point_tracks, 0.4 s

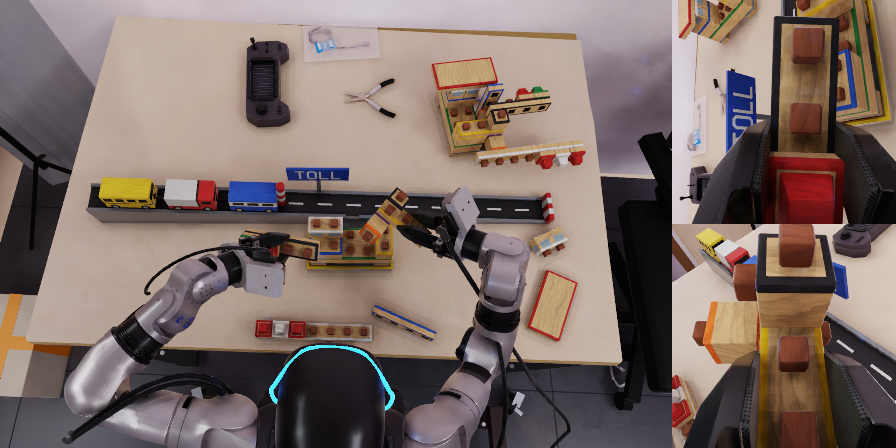R 121 -2 826, -83 -31 46, 55 -59 59, 31. L -86 38 811, 67 -26 70, -7 91 41, 31. Camera 985, 0 -34 -94
0: (477.0, 246.1, 0.770)
1: (400.9, 231.8, 0.811)
2: (415.0, 213.7, 0.841)
10: (223.4, 270.7, 0.727)
11: (283.4, 260.8, 0.821)
12: (284.2, 232.9, 0.801)

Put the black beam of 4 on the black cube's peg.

0: (478.4, 246.1, 0.769)
1: (406.0, 225.4, 0.815)
2: (411.4, 218.3, 0.827)
10: (240.5, 258.2, 0.714)
11: (302.4, 239.6, 0.797)
12: (304.3, 229.6, 0.786)
